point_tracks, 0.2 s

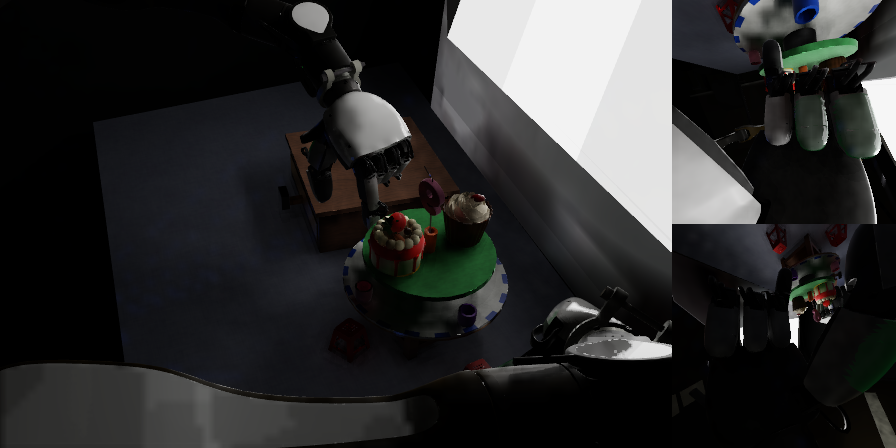R 138 156 580, -65 26 72, -70 19 -69, 64, tips 28 118 71, 31 30 78, 19 75 5, 35 73 -7, 50 72 -24. L 17 -22 889, -39 91 17, 69 41 -60, 70, tips 36 -126 67, 38 -32 72, 19 -76 8, 34 -74 -5, 46 -74 -24. Camera 667, 0 -77 -64
0: (631.1, 394.3, 0.494)
1: (521.5, 387.5, 0.609)
2: (469.9, 423.9, 0.551)
3: (0.028, 0.118, 0.071)
4: (0.031, 0.030, 0.078)
5: (0.019, 0.075, 0.005)
6: (0.035, 0.073, -0.007)
7: (0.050, 0.072, -0.024)
10: (385.6, 122.6, 0.869)
11: (373.3, 221.0, 0.862)
12: (325.9, 194.3, 0.916)
13: (0.036, -0.126, 0.067)
14: (0.038, -0.032, 0.072)
15: (0.019, -0.076, 0.008)
16: (0.034, -0.074, -0.005)
17: (0.046, -0.074, -0.024)

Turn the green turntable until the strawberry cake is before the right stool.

0: (631.0, 394.1, 0.494)
1: (523.0, 386.3, 0.611)
2: (468.0, 425.1, 0.549)
3: (0.028, 0.117, 0.071)
4: (0.031, 0.031, 0.078)
10: (381.5, 128.9, 0.826)
11: (367.1, 232.6, 0.839)
12: (329.4, 195.9, 0.906)
13: (0.036, -0.125, 0.067)
